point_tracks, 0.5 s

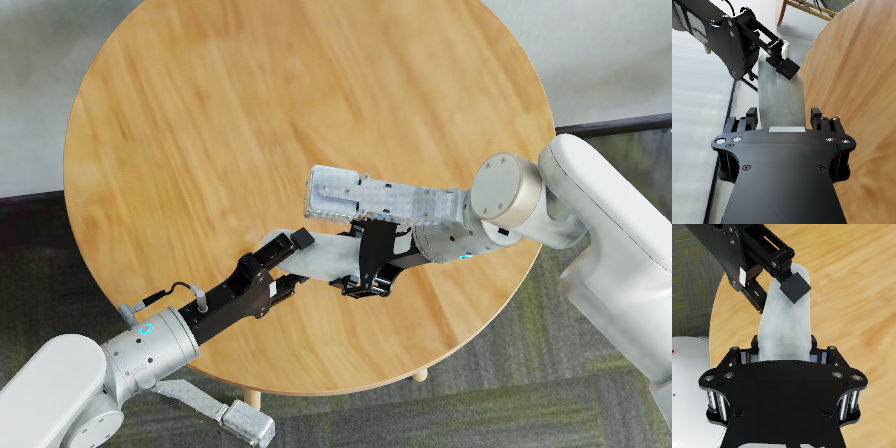R 12 36 978, -58 20 79, 12 -94 33, 39. L -40 37 986, 79 -50 36, -3 56 83, 57. Camera 1056, 0 -34 -94
0: (424.8, 236.7, 0.884)
1: (344.6, 287.1, 0.969)
2: (351.2, 232.2, 0.988)
10: (199.1, 321.9, 0.943)
11: (296.9, 278.7, 1.019)
12: (296.7, 239.3, 0.954)

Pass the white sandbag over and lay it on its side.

0: (424.7, 236.9, 0.884)
1: (345.7, 278.2, 0.972)
2: (350.2, 241.2, 0.985)
10: (200.8, 319.7, 0.943)
11: (298.5, 267.2, 1.002)
12: (298.4, 247.4, 0.970)
